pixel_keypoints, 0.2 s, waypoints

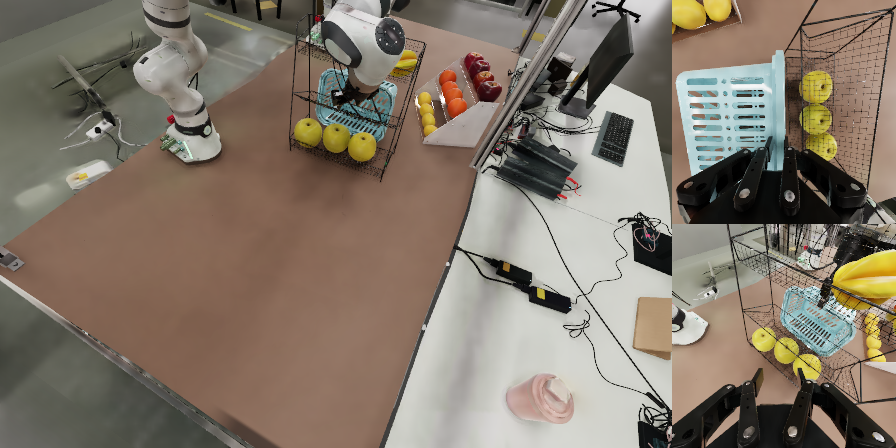R 38 -376 958, -20 0 98, 95 -24 19, 57. L 96 -562 1189, -19 74 65, -40 54 -74, 22. Camera 877, 7 -58 -82

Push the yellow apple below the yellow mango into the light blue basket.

R525319519506338521527335515 L536232485528285494529284481
